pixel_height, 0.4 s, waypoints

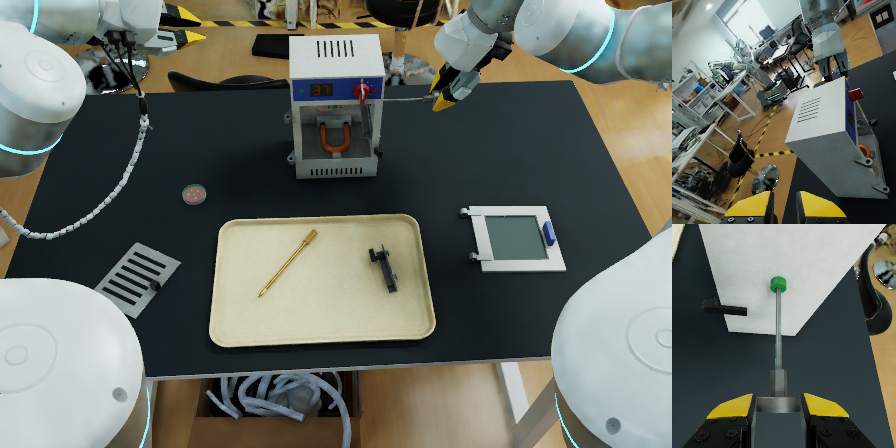R 199 706 867, -44 89 13, -5 -17 98, 32. L -216 510 788, 61 49 62, 31 57 -76, 16. Camera 857, 1 79 62, 100 -1 0

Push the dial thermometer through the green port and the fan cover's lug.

R434098152500500500468 L196030347
